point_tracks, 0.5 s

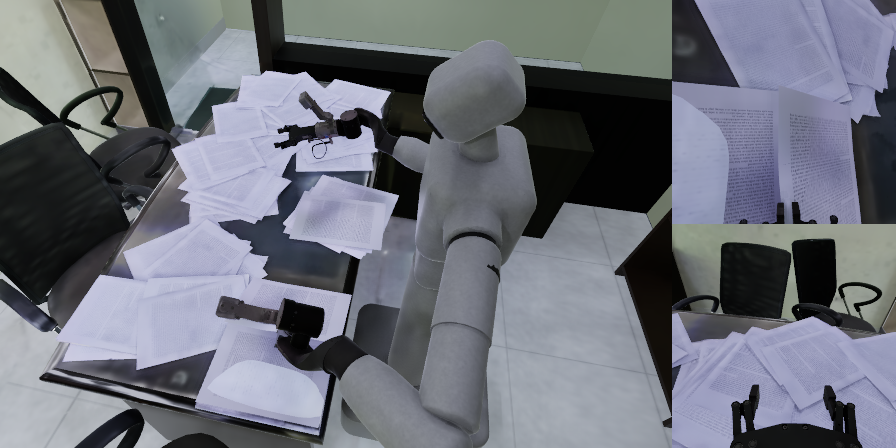R -195 -301 1400, -97 11 23, 6 -76 64, 71. L -134 257 986, -28 30 91, 18 -92 36, 8. Camera 1005, 1 -67 -74
0: (313.0, 132.0, 1.372)
1: (278.0, 146.0, 1.371)
2: (282.0, 129.6, 1.429)
10: (289.8, 325.2, 0.876)
11: (282.7, 323.1, 0.991)
12: (280.1, 334.8, 0.980)

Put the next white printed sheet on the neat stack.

0: (313.0, 132.1, 1.372)
1: (278.0, 146.0, 1.371)
2: (282.1, 129.7, 1.429)
10: (273.0, 359.8, 0.827)
11: (266.7, 355.6, 0.939)
12: (264.6, 364.6, 0.932)
